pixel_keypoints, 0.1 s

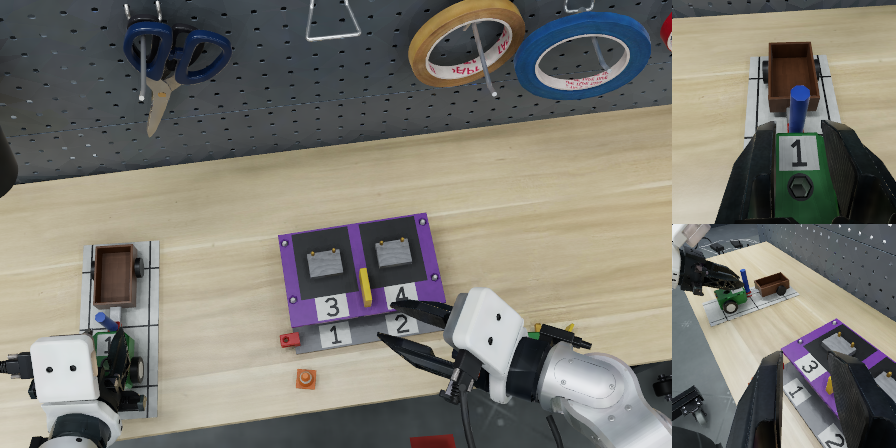R 52 88 647, -87 -24 43, 41 -84 35, 25. L -232 114 740, -6 -63 77, 100 -7 2, 26. Camera 787, 0 -35 -94

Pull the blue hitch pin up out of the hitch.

R694717500549688499570612501 L246816508291663508250666508
